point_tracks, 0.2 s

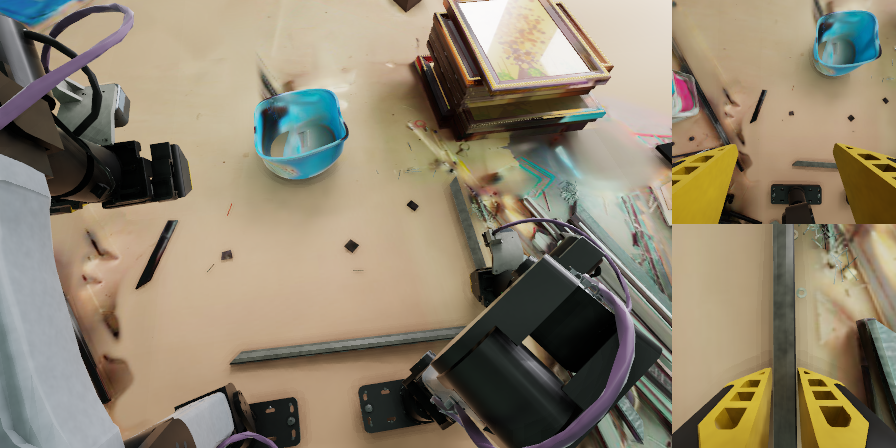R 290 107 702, -4 0 100, 99 -10 4, 20. L -248 -48 445, -7 2 100, 99 -15 8, 93. Camera 687, 0 -49 -87
0: (519.7, 290.5, 0.582)
1: (476.0, 280.5, 0.701)
2: (496.1, 278.3, 0.702)
10: (68.7, 167.4, 0.325)
11: (180.3, 178.3, 0.449)
12: (85.6, 191.5, 0.440)

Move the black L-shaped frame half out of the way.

0: (514.6, 295.6, 0.589)
1: (475.5, 284.5, 0.708)
2: (485.4, 283.5, 0.710)
